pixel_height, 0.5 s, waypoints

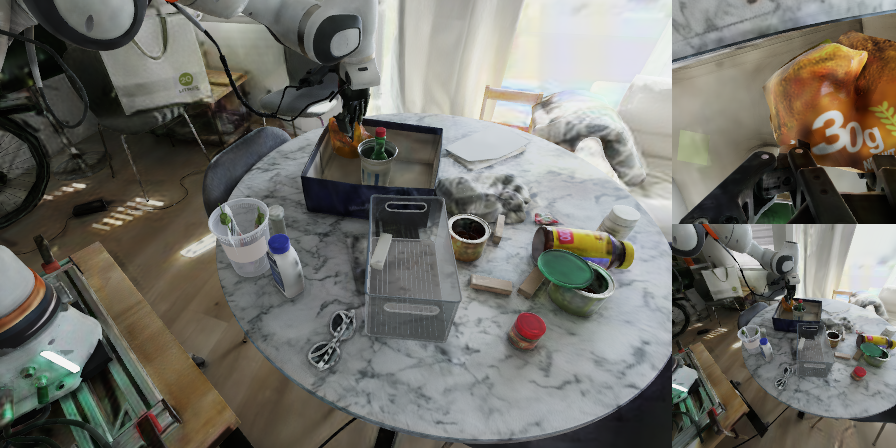R 22 442 807, -4 99 13, 51 -9 86, 34. Camera 571, -3 69 73, 100 5 0

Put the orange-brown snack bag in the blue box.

R356147088501498497467
